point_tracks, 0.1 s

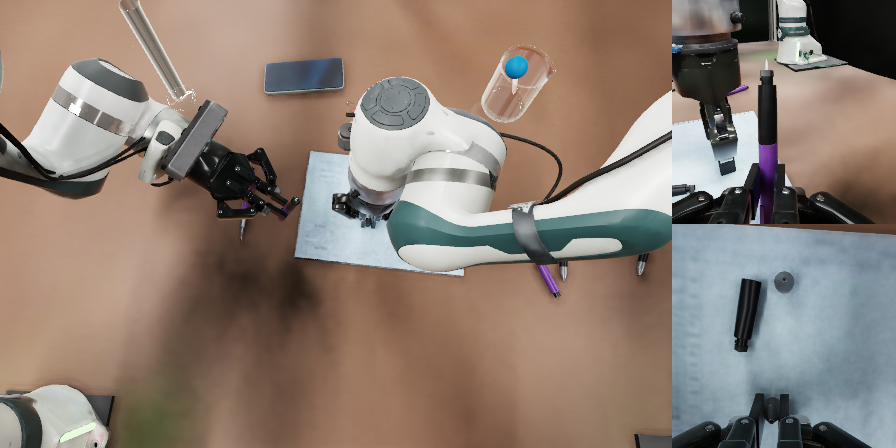R 58 -7 772, -1 34 94, 100 5 -1, 13. L -85 -25 687, 84 52 15, -46 84 -29, 14. Camera 748, 0 -33 -94
0: (374.4, 193.0, 0.659)
1: (359.1, 219.9, 0.772)
2: (377.7, 220.8, 0.772)
10: (216.0, 168.0, 0.669)
11: (277.3, 217.0, 0.682)
12: (287.8, 199.5, 0.692)

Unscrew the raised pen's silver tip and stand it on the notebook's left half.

0: (373.1, 194.0, 0.662)
1: (354.0, 220.3, 0.775)
2: (380.8, 221.6, 0.774)
10: (216.0, 168.1, 0.669)
11: (279.4, 213.5, 0.684)
12: (285.7, 203.0, 0.690)
